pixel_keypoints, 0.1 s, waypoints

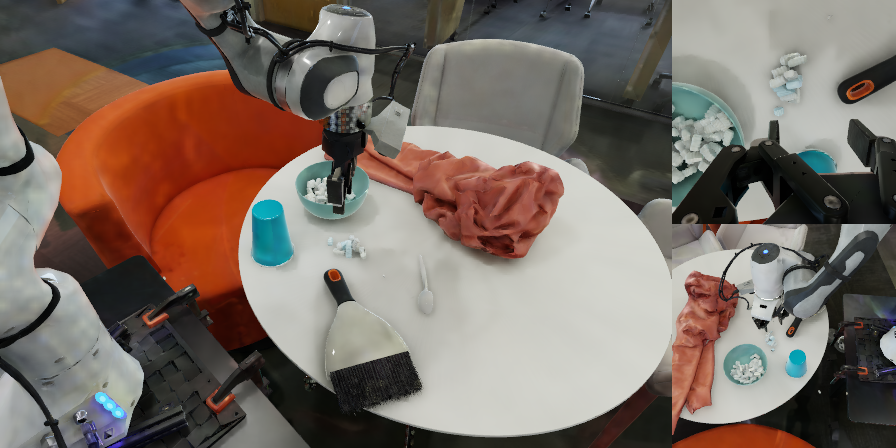R 13 -46 877, 0 74 67, -24 65 -72, 60. Camera 701, -1 -74 -67

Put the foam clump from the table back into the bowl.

R516410532517466531513507527
